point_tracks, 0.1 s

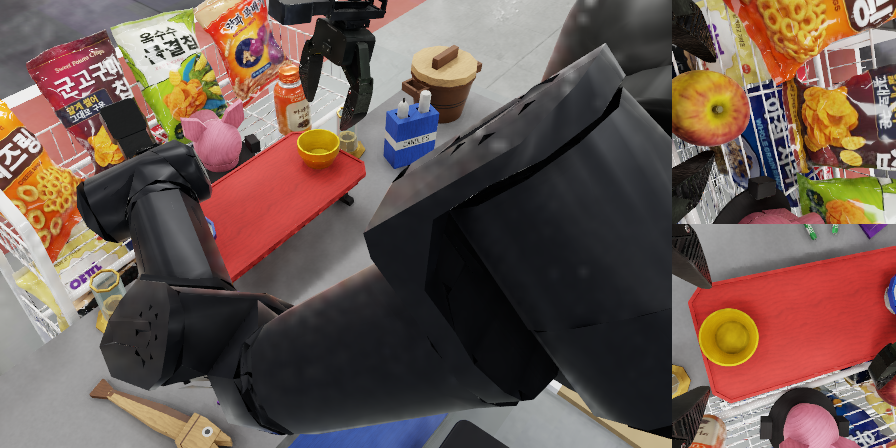R -20 -160 972, -22 78 58, -56 -59 58, 94. L -314 -29 977, -40 9 91, 82 -40 40, 89. Camera 726, 0 -70 -71
0: (340.2, 54.2, 0.901)
1: (343.8, 142.6, 0.938)
2: (305.2, 107.9, 1.005)
10: (151.6, 196.8, 0.867)
11: (173.8, 193.3, 0.999)
12: (109.6, 219.7, 0.955)

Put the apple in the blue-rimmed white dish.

0: (340.3, 54.2, 0.901)
1: (343.8, 142.6, 0.939)
2: (305.2, 107.8, 1.005)
10: (151.6, 196.3, 0.867)
11: (161.8, 197.6, 0.990)
12: (122.4, 213.8, 0.963)
